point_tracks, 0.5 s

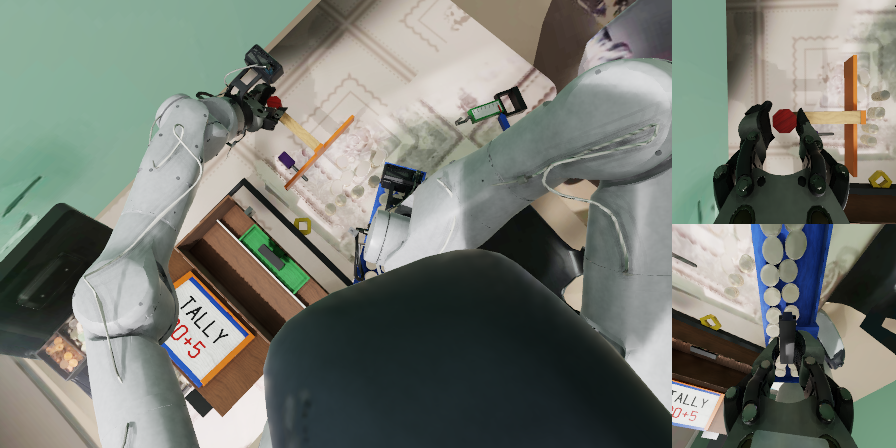R 104 20 904, 3 -4 100, 97 25 -2, 19. L -126 -247 970, 45 -37 81, 74 66 -11, 30. Camera 1054, 0 -16 -99
0: (395.7, 238.7, 0.785)
1: (380.0, 231.6, 0.905)
2: (399.8, 236.6, 0.904)
10: (239.5, 115.6, 0.873)
11: (284.1, 112.9, 0.968)
12: (266.5, 97.5, 0.973)

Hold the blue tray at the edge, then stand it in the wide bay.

0: (380.4, 234.8, 0.771)
1: (369.5, 229.7, 0.891)
2: (379.9, 231.0, 0.891)
10: (239.5, 114.9, 0.871)
11: (278.8, 107.4, 0.968)
12: (271.8, 101.3, 0.970)
